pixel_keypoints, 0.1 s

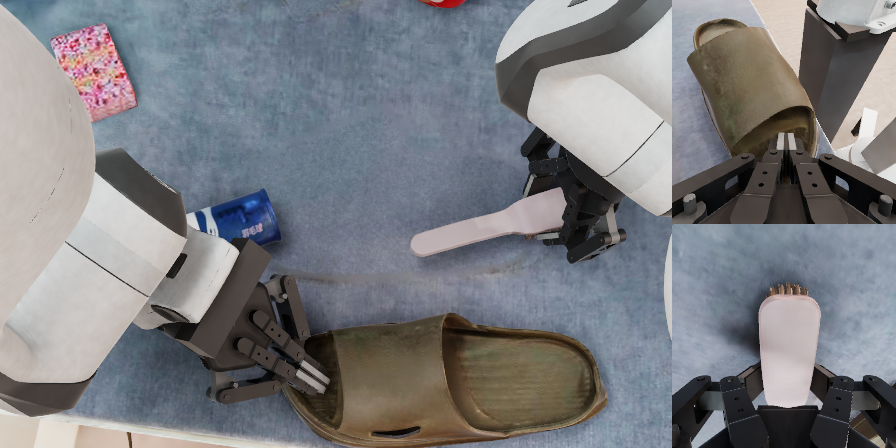R 199 -9 895, -29 43 85, 31 89 -34, 33. L -26 135 824, 68 56 48, -46 83 -32, 1. Camera 857, 0 -35 -94

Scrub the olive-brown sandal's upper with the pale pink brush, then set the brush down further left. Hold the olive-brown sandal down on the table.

R779381475705462472713490485 L372622500467737501476713499
